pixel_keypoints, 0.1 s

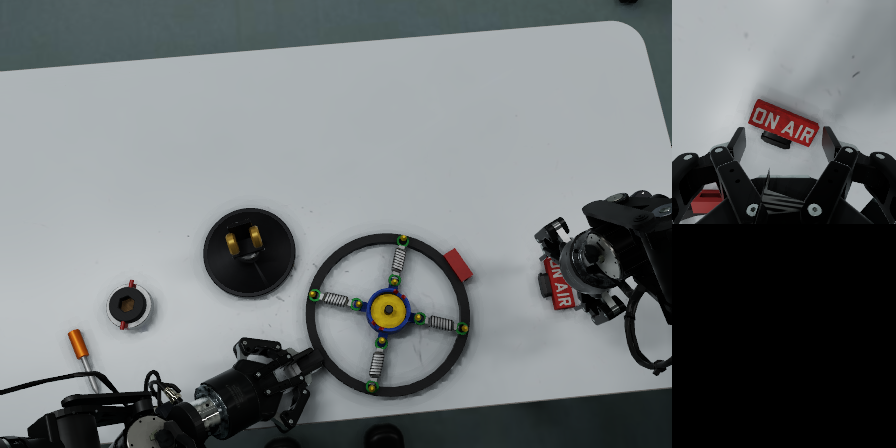R 317 79 1033, 2 24 97, 52 83 -22, 78. L -38 188 1012, 70 -25 67, -53 -82 24, 21. Camera 1044, 0 -29 -96

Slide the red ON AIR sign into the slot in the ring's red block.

R755558503712535504744636500 L404759500469697498476715503
